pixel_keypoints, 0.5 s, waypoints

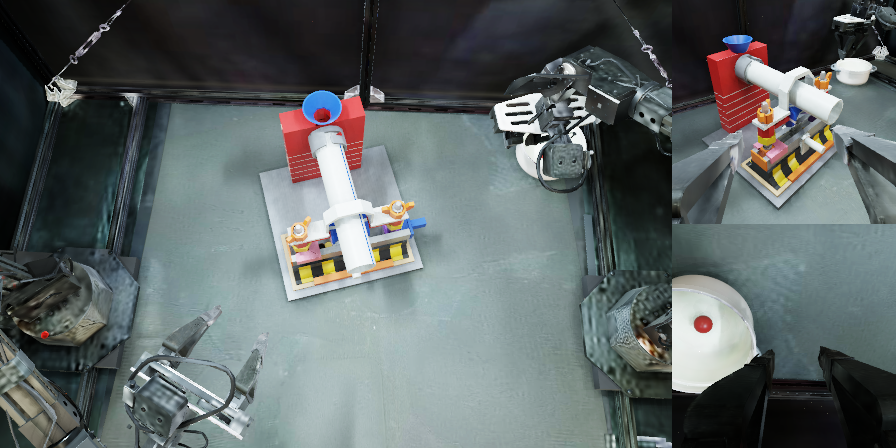R 305 -136 934, -6 34 94, -99 9 -10, 28. L -121 128 698, 50 -78 38, 87 45 -22, 59. Camera 943, 0 -36 -93

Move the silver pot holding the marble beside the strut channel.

R722302523708361519683364522 L346783500432677499377628501
